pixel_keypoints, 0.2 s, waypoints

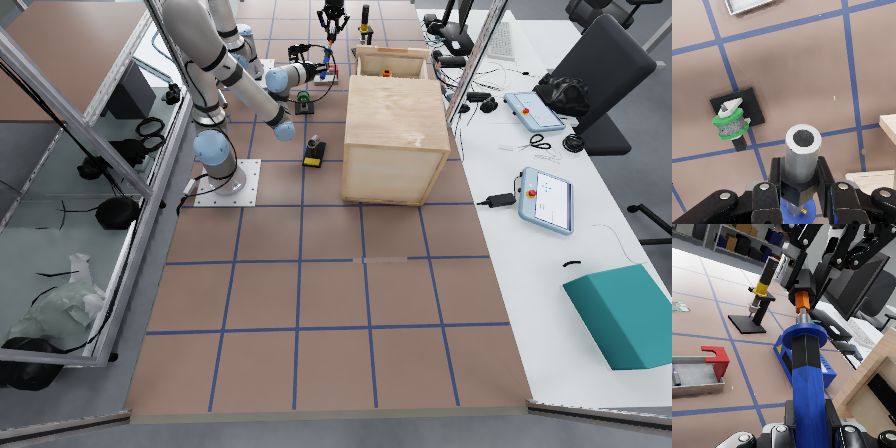R -47 -666 1204, 55 -52 65, 81 14 -57, 23. L -18 -796 1212, -10 62 77, 98 21 -4, 27. Camera 996, 2 -48 -88

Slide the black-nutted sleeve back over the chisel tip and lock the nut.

R472273501487267495491265506 L498176499497228499493227498
